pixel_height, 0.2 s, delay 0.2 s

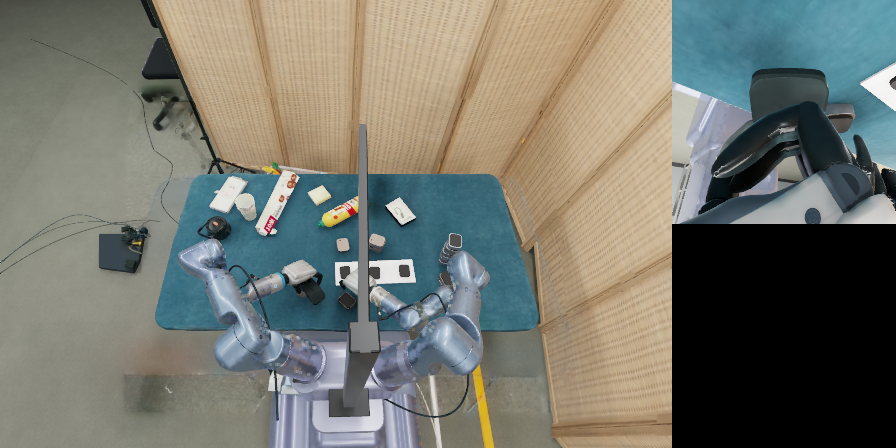R 52 1203 443, -28 92 -28, -72 0 70, 70, tips -26 87 121, -39 145 132, -35 80 77, -48 80 63, -63 77 56. L -99 1186 459, 38 81 -45, 76 0 65, 46, tips 14 95 112, 33 135 133, 34 76 83, 44 79 65, 61 78 58. Camera 1266, -1 85 53, 100 1 0

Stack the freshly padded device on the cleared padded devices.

R351296058500500500506t500500500i500500500 L310289081500500500483t500499501i500500500
